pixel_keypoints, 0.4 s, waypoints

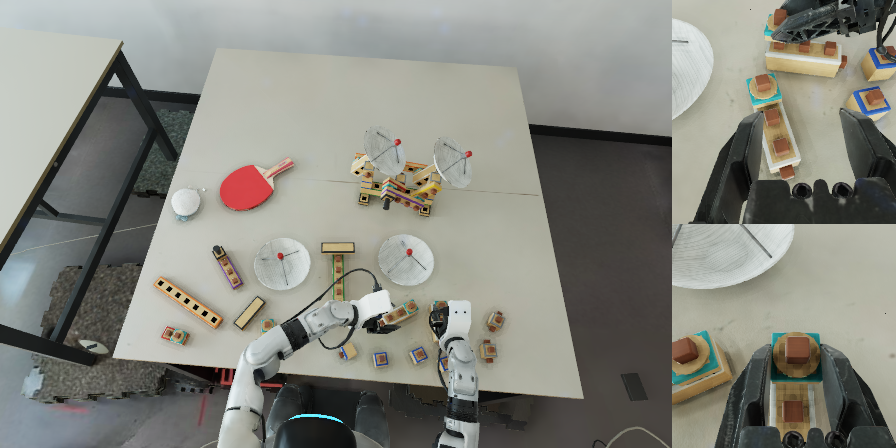R 275 217 1005, -3 -53 85, 100 0 3, 31. L 143 228 956, 87 13 48, 17 83 -53, 51. Camera 1050, 1 -47 -88

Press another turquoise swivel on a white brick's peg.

R617679504600624504608624503 L517636500561660498554615502
